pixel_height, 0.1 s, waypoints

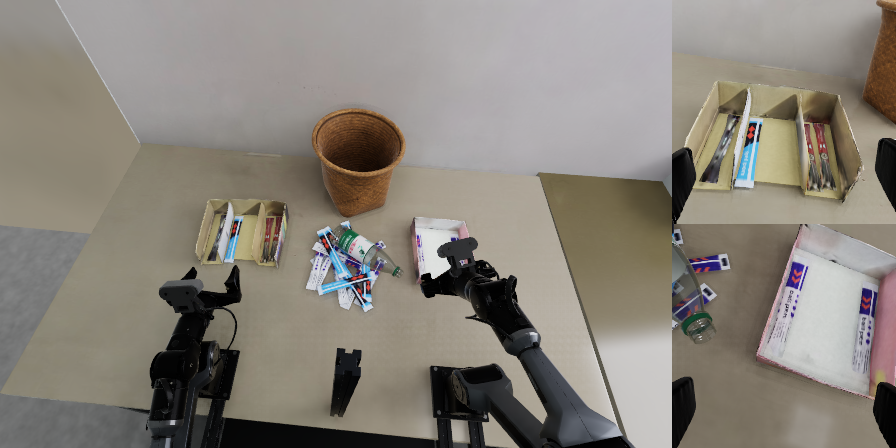R 283 751 365, -4 80 59, 97 -11 22, 100. L -262 736 355, 6 22 97, 98 -20 -2, 100. Camera 926, 2 83 56, 100 -3 0

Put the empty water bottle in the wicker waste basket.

R383228169465459474500
